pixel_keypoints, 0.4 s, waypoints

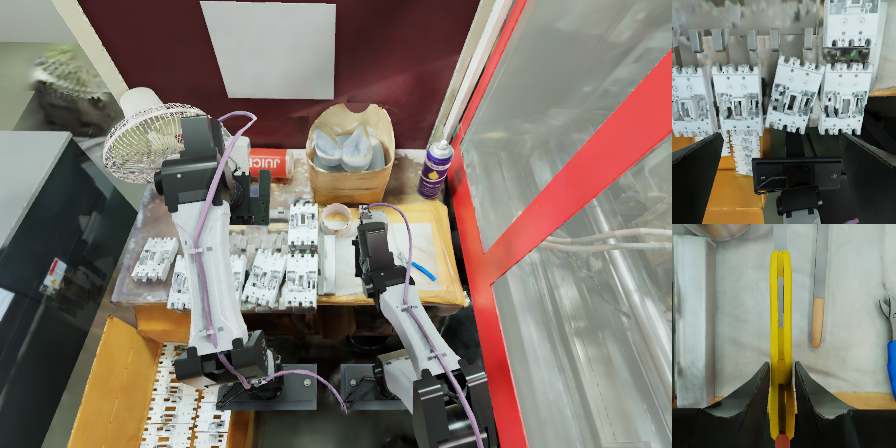R 76 95 906, -6 -22 97, 100 -4 5, 19. L -187 -9 702, 0 5 100, 100 1 0, 87. Camera 921, 2 -49 -87

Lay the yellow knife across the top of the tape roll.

R540519555513515536522506544 L386486500
